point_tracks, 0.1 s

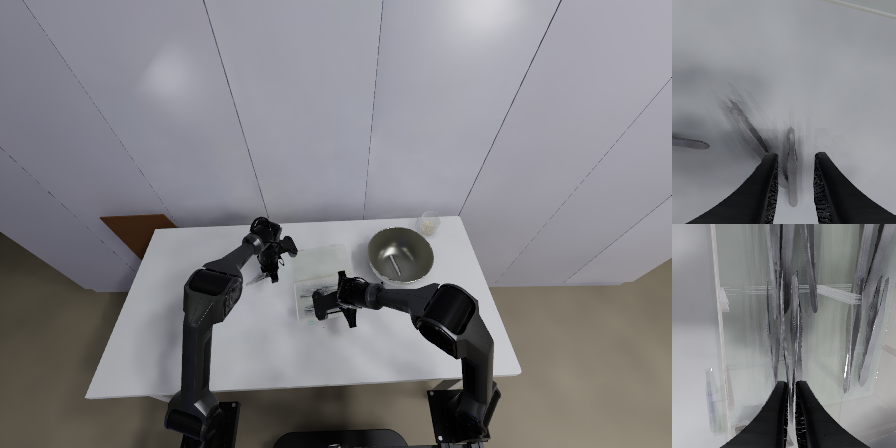R 27 238 923, -4 33 94, -20 -93 32, 4. L -228 158 994, -21 64 74, 39 75 -53, 19. Camera 913, -1 -62 -78
0: (347.8, 297.0, 0.810)
1: (345.6, 304.8, 0.919)
2: (344.0, 297.0, 0.927)
10: (269.1, 250.7, 0.905)
11: (269.3, 276.1, 0.984)
12: (266.2, 266.5, 1.004)

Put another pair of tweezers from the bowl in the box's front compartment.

0: (347.9, 296.2, 0.819)
1: (345.6, 303.4, 0.929)
2: (344.4, 296.9, 0.935)
10: (269.1, 251.7, 0.909)
11: (269.3, 276.9, 0.988)
12: (266.1, 267.3, 1.008)
